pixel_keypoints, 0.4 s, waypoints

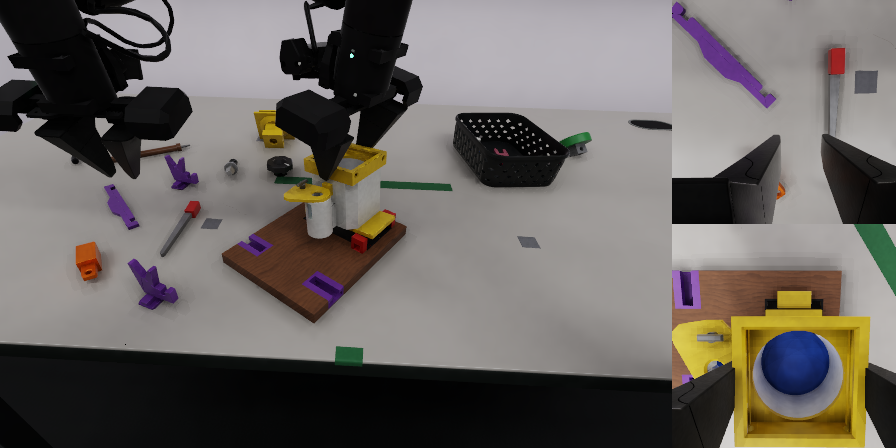R 11 -76 427, -17 72 68, 61 -46 64, 70. L -247 -63 413, -1 69 72, 100 7 -6, 27. Camera 301, 2 -80 -60

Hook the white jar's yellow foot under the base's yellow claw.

R532258510491429523527397494 L230259500303419500268416499
